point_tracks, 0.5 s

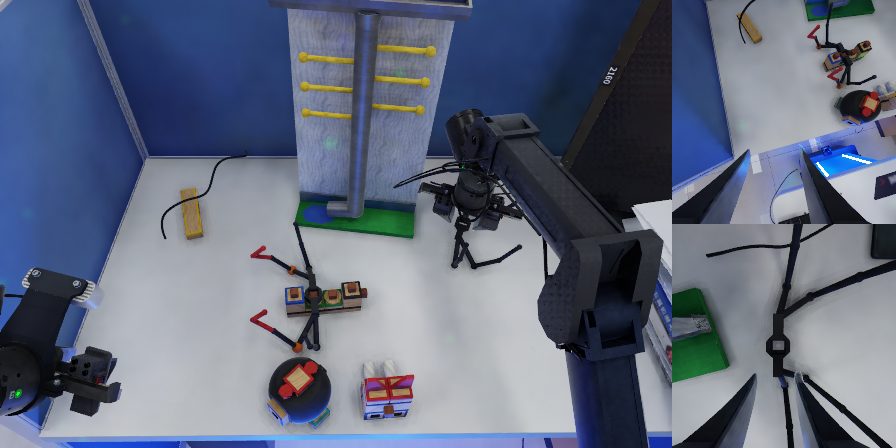R 230 -3 833, 9 45 89, 92 31 -25, 39. L -275 151 509, 14 11 98, 97 21 -16, 50. Camera 703, 1 -65 -76
0: (474.3, 188.5, 0.726)
1: (446.7, 217.5, 0.840)
2: (478.8, 227.6, 0.825)
10: (-5.7, 385.2, 0.391)
11: (116.3, 367.9, 0.503)
12: (60.8, 352.1, 0.514)

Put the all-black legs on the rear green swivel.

0: (471.4, 195.6, 0.746)
1: (445.2, 223.4, 0.860)
2: (476.0, 233.1, 0.846)
10: (-5.9, 385.2, 0.391)
11: (116.1, 367.8, 0.503)
12: (60.6, 352.0, 0.514)
